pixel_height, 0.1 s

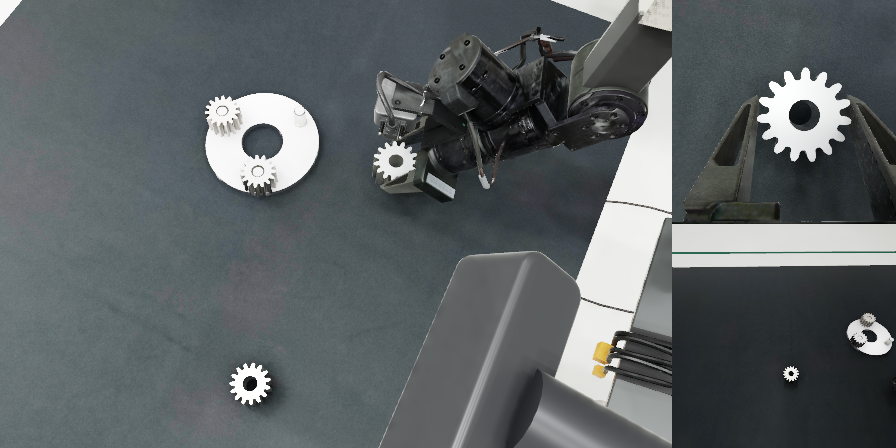R 67 611 307, -59 79 16, 25 0 97, 50. Camera 659, 0 93 36, 100 0 0

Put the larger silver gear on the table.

R401171040499499499457
